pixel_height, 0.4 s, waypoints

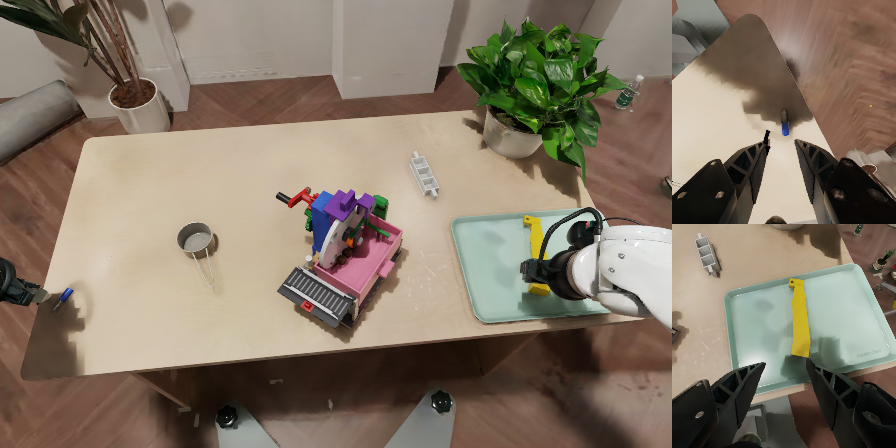R 372 708 329, 2 92 39, 99 4 -15, 50. L -544 740 325, 14 96 24, -91 4 40, 30. Camera 816, 0 85 53, 100 0 0

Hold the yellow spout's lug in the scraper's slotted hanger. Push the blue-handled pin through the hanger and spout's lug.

R557278093488514501501 L043290063500495501500
